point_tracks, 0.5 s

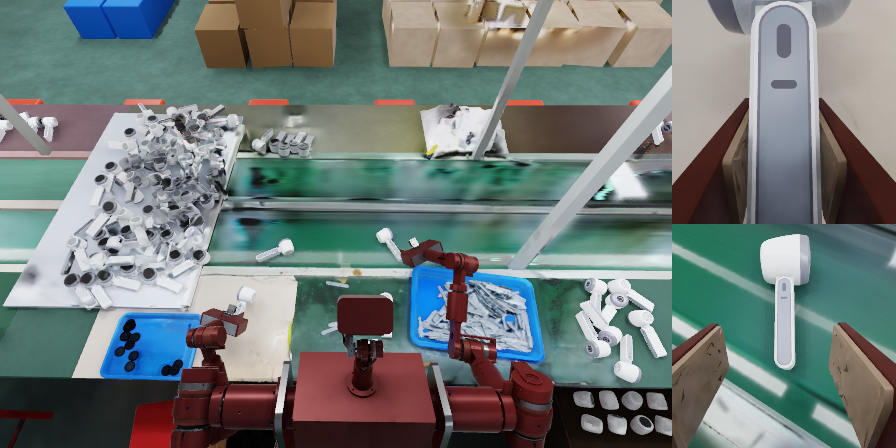R 294 103 1450, -34 -8 94, 87 -40 28, 46. L -370 343 1335, 20 0 98, 95 25 -19, 20. Camera 1363, -1 -57 -82
0: (424.1, 253.6, 1.337)
1: (400.9, 252.5, 1.440)
2: (413.9, 245.7, 1.459)
10: (222.0, 323.3, 1.217)
11: (243.1, 316.2, 1.331)
12: (233.5, 313.0, 1.339)

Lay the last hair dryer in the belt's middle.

0: (424.1, 253.6, 1.337)
1: (400.8, 252.5, 1.440)
2: (413.9, 245.7, 1.459)
10: (250.7, 295.7, 1.260)
11: (268.0, 291.3, 1.373)
12: (263.5, 289.3, 1.378)
